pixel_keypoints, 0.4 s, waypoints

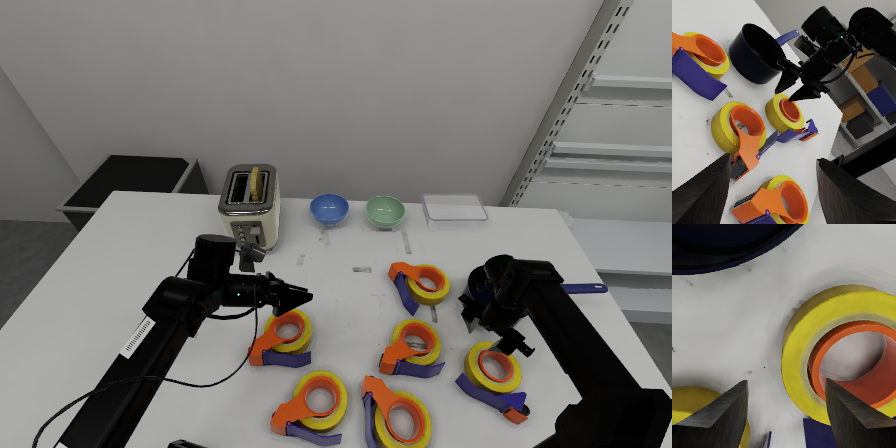R 340 271 755, -4 71 70, 62 57 -55, 47. L -62 134 615, 91 13 39, 39 0 -92, 50. Camera 802, 2 -70 -72

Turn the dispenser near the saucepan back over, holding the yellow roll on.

R667638490634660494662696489 L404600500474610504463600496
